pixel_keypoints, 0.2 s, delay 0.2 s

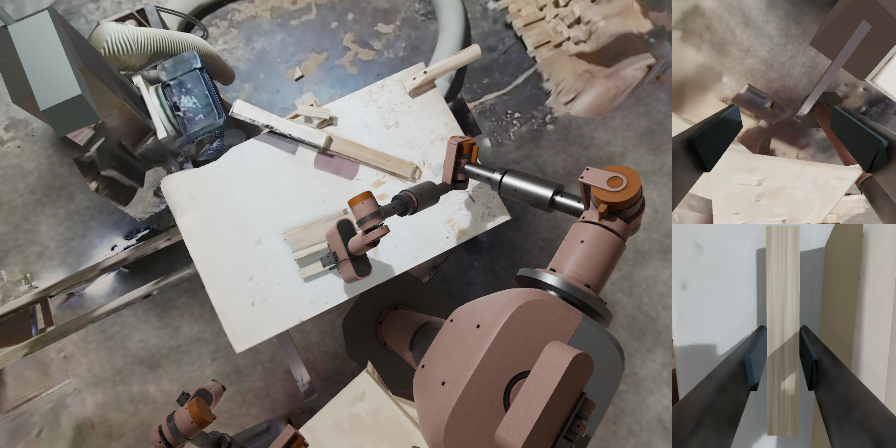R -11 98 1192, -33 27 90, -38 -92 14, 25. L -303 430 1088, 0 18 98, 57 -81 14, 78. Camera 1275, 0 -15 -99

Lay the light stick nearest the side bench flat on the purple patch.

R513535450498556456495545453 L359786500386742500362795500
